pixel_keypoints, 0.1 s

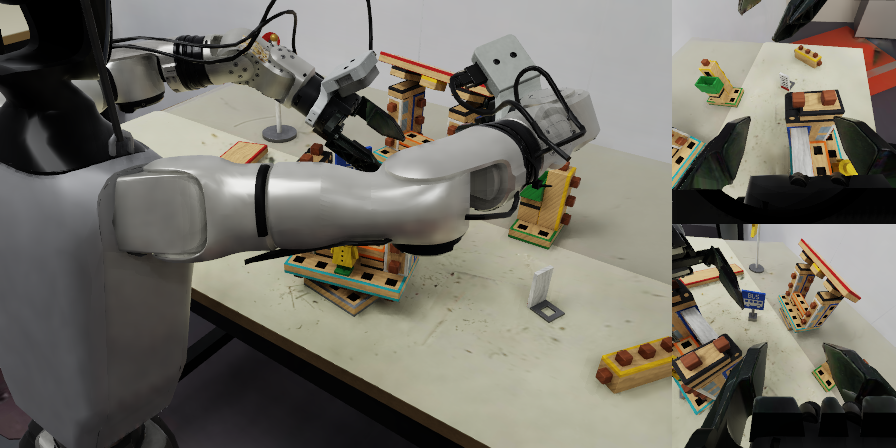R 172 -115 729, -23 -10 97, 90 -40 18, 50. L 64 -91 764, 82 57 3, -38 58 -72, 75. Camera 541, 0 -83 -55

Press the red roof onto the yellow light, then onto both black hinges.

R699346500617373500670339501 L465265527537370554550306551
